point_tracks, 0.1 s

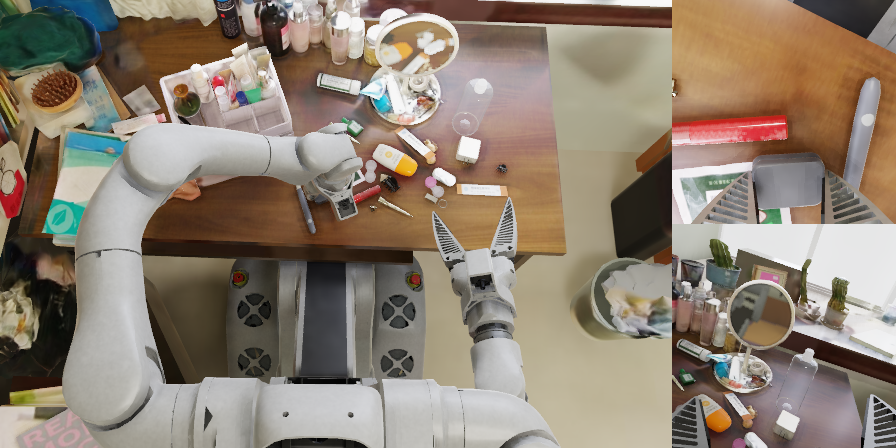R 241 -22 1101, 1 -78 63, 95 -18 -24, 119. L -26 -75 1383, -8 13 99, -92 37 -13, 51. Camera 1306, 1 -32 -95
0: (481.2, 267.6, 1.026)
1: (433.2, 218.9, 1.118)
2: (512.2, 204.4, 1.084)
10: (328.2, 179.6, 1.265)
11: (309.5, 196.2, 1.379)
12: (339.1, 184.6, 1.388)

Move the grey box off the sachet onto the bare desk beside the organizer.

10: (328.3, 178.0, 1.255)
11: (310.6, 194.4, 1.369)
12: (338.0, 183.7, 1.377)
